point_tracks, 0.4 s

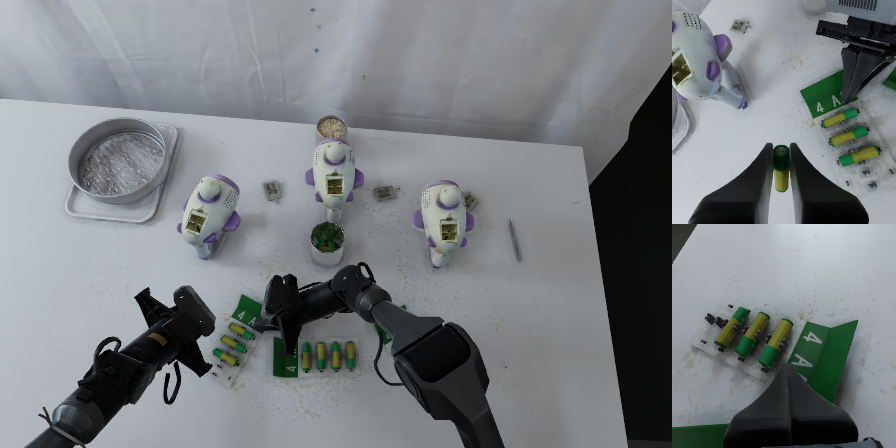R -144 196 1010, -78 39 49, -1 -79 62, 0. L -247 158 907, 18 -20 96, 62 79 5, 13. Camera 1003, 2 -46 -89
0: (308.0, 305.8, 0.951)
1: (260.8, 330.2, 1.004)
2: (261.6, 320.8, 1.016)
10: (158.6, 344.9, 0.791)
11: (199.4, 322.8, 0.908)
12: (187.5, 308.1, 0.906)

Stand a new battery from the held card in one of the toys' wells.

0: (308.1, 306.7, 0.953)
1: (261.8, 331.4, 1.007)
2: (262.7, 322.1, 1.020)
10: (144.3, 321.0, 0.789)
11: (183.4, 275.7, 0.890)
12: (172.2, 271.7, 0.889)
